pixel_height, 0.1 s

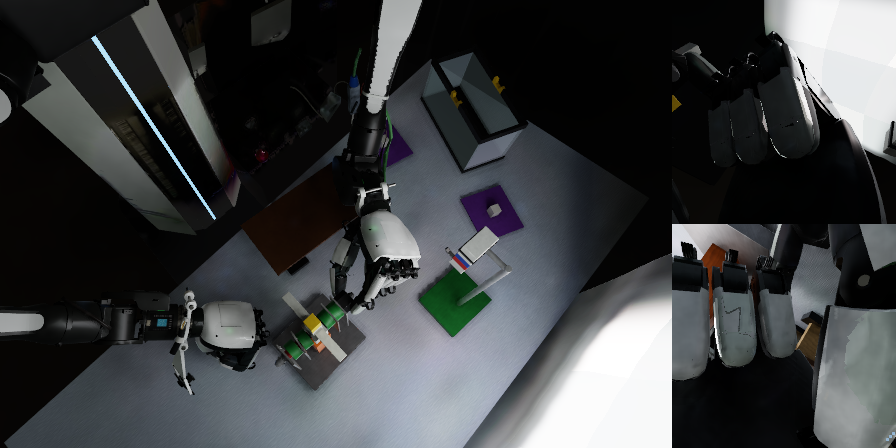R -181 837 66, 0 100 9, -99 1 -14, 27, tips 39 94 67, 40 42 73, 23 74 8, 39 72 -5, 53 72 -17. L 17 683 135, -70 7 -71, 61 -46 -65, 26, tips 31 -98 71, 31 -45 74, 19 -74 9, 32 -73 -5, 47 -73 -20. Camera 857, 0 93 36, 100 0 0

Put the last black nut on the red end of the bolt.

R240352020500500500473 L347299173500500500486i500500500
